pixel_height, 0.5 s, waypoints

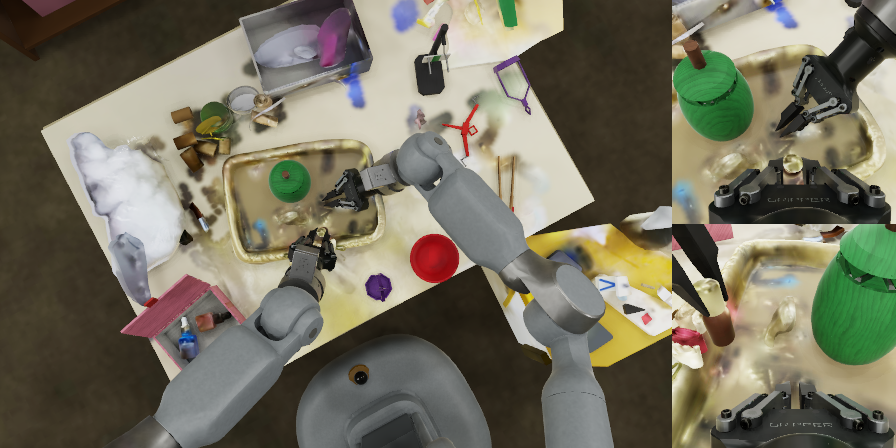R -24 1245 124, -64 74 -19, -30 -2 95, 8. L -30 1152 55, 15 84 51, 97 -3 -24, 18. Camera 1263, 0 100 6, 100 0 0

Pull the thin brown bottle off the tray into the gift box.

R328204039500500497501 L289243169490529507482
